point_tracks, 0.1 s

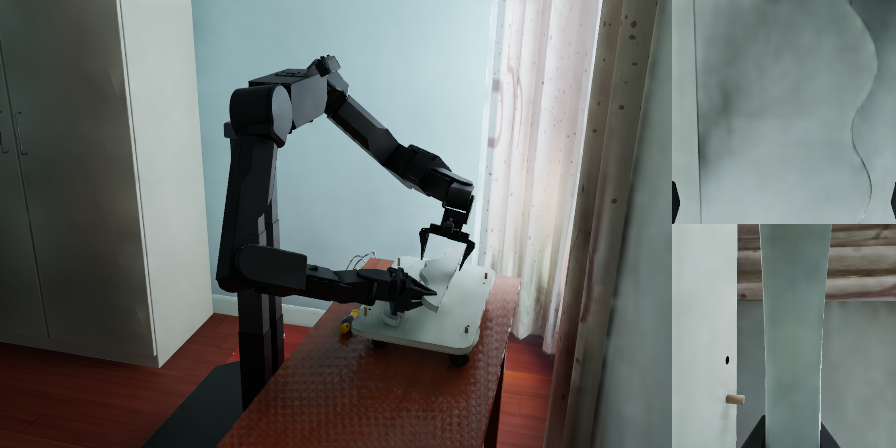R 229 175 1616, 98 16 9, 18 -90 -39, 18. L 278 98 1765, -26 96 6, -93 -27 24, 99. Base. Camera 863, 0 -94 -34
0: (382.2, 289.0, 1.605)
1: (429.1, 303.4, 1.623)
2: (432.8, 289.8, 1.608)
10: (453.8, 217.2, 1.758)
11: (419.7, 254.8, 1.780)
12: (463.6, 267.5, 1.751)
base: (0.000, 0.000, 0.000)

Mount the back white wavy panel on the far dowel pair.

0: (382.3, 288.4, 1.606)
1: (430.0, 299.3, 1.620)
2: (431.9, 292.2, 1.612)
10: (453.6, 217.3, 1.759)
11: (421.7, 256.8, 1.783)
12: (466.5, 267.1, 1.750)
